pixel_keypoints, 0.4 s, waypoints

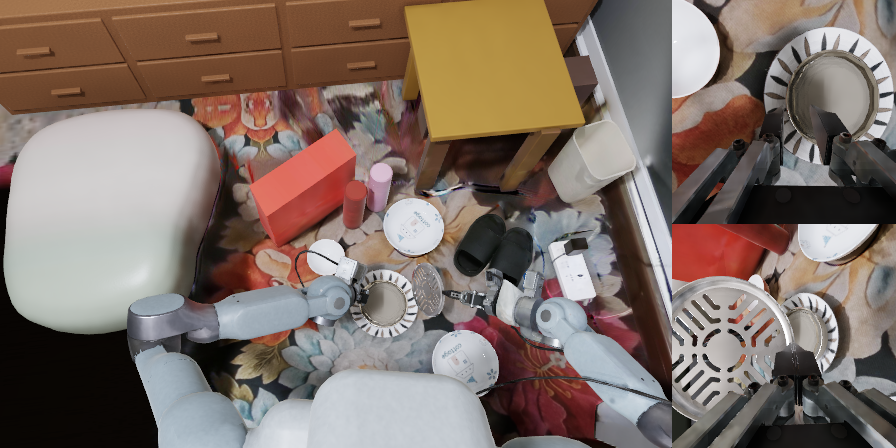R 278 175 1278, -67 -9 73, 70 22 68, 1. L 66 183 1367, 27 8 96, 91 30 -28, 23. Camera 1453, 1 -36 -93

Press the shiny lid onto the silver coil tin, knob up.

R630618514584600497587601495 L459612460499610437484607454
